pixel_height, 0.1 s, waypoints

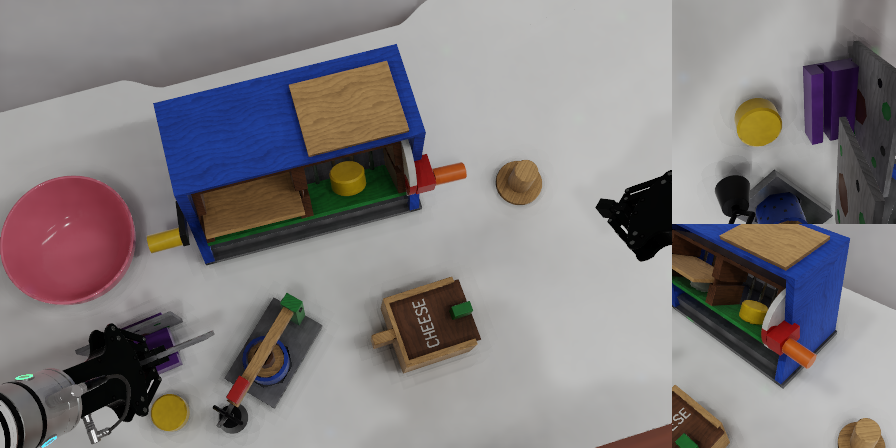R 269 774 252, -57 74 36, 54 0 84, 0. L -178 811 110, 40 84 38, -38 -22 90, 5. Camera 947, 0 96 29, 100 0 0

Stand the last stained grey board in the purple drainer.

R606208172500500500500 L129355113487500496495
